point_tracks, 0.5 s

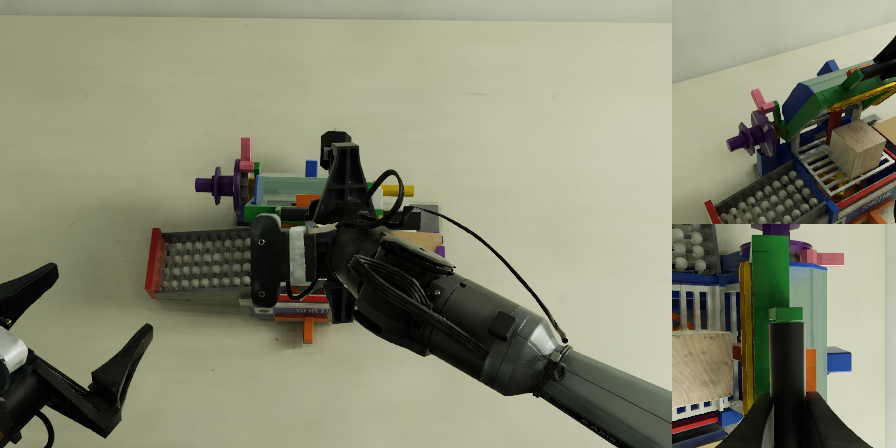R -15 -8 686, -28 -25 93, 3 -97 -26, 14. L -209 73 590, 47 -60 65, 86 49 -18, 99. Camera 849, 4 -42 -91
0: (358.6, 251.4, 0.575)
1: (320.9, 232.7, 0.691)
2: (321.9, 199.6, 0.682)
10: (-22.4, 419.2, 0.512)
11: (147.4, 345.7, 0.579)
12: (37.5, 275.2, 0.600)

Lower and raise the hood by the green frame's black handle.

0: (358.3, 243.0, 0.574)
1: (320.9, 224.1, 0.689)
2: (321.7, 192.1, 0.680)
10: (-22.6, 419.3, 0.512)
11: (147.8, 346.1, 0.579)
12: (36.8, 274.8, 0.600)
